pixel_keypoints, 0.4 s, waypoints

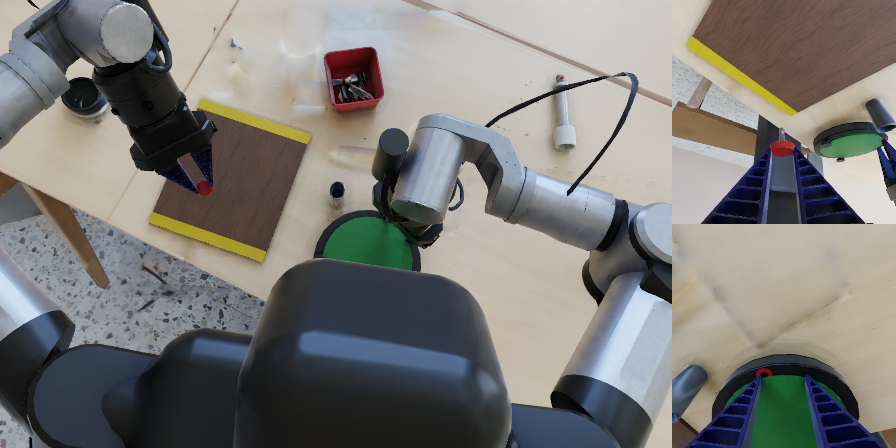R 105 7 949, 0 21 98, 72 68 -15, 46. L -208 -62 875, 24 59 77, 87 -49 10, 23. Camera 983, 0 -22 -98

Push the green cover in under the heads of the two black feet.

R568490498546494499574534498 L330357500372435499361445501
